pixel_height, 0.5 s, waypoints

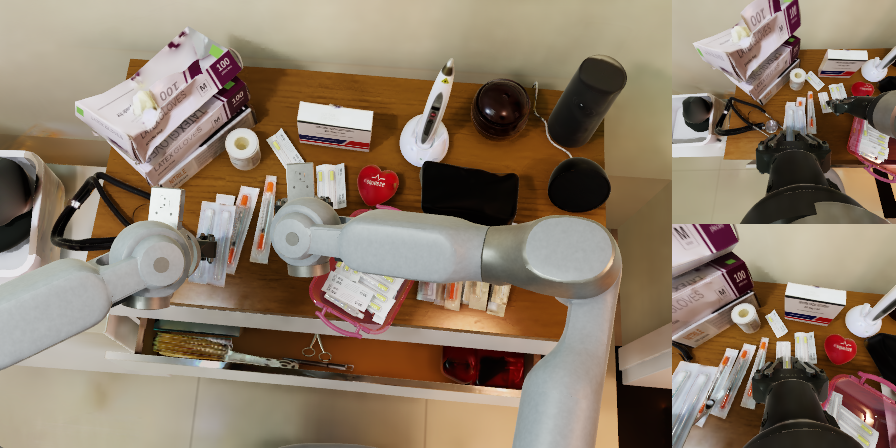R -54 1285 463, -3 88 47, 100 0 6, 19. L -216 1195 366, 4 93 38, 100 0 -10, 16. Camera 1305, 0 95 31, 100 0 0

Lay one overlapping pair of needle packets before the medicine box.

R304189078500500500501 L199240110500500500484
